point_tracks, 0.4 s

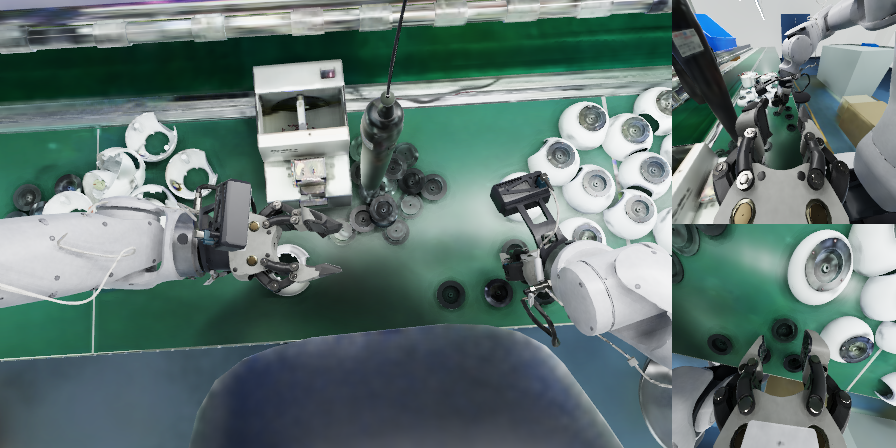R 265 42 879, -12 -10 99, 95 -32 8, 50. L -3 28 695, 99 1 -11, -3 98 -21, 37. Camera 904, 0 -21 -98
0: (562.2, 268.1, 0.760)
1: (499.2, 261.6, 0.876)
2: (544.2, 245.9, 0.882)
10: (229.6, 247.3, 0.708)
11: (332.3, 274.0, 0.689)
12: (334.1, 224.5, 0.701)

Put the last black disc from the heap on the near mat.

0: (567.9, 267.8, 0.745)
1: (502.9, 260.4, 0.861)
2: (548.9, 244.4, 0.866)
10: (229.8, 247.5, 0.708)
11: (332.4, 274.2, 0.689)
12: (334.2, 224.5, 0.702)
